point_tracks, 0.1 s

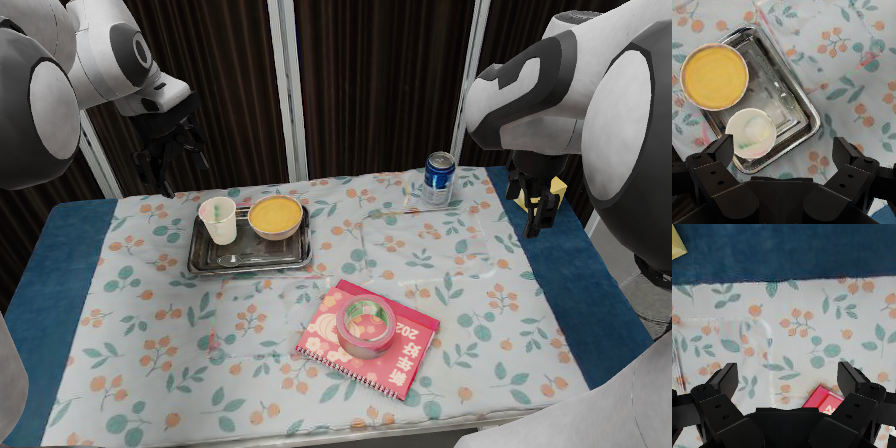R 306 -16 833, 3 70 72, 8 71 -70, 85. L -276 -82 929, 25 76 60, -50 63 -59, 85. Camera 804, -3 -70 -72
0: (539.7, 156.7, 0.747)
1: (510.8, 193.1, 0.869)
2: (531.8, 237.3, 0.796)
10: (156.5, 122.4, 0.858)
11: (167.0, 196.7, 0.898)
12: (205.4, 163.8, 0.960)

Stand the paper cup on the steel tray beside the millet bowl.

0: (539.8, 156.7, 0.747)
1: (510.8, 193.1, 0.869)
2: (531.9, 237.3, 0.796)
10: (157.5, 121.6, 0.860)
11: (167.8, 195.7, 0.900)
12: (206.1, 163.0, 0.963)
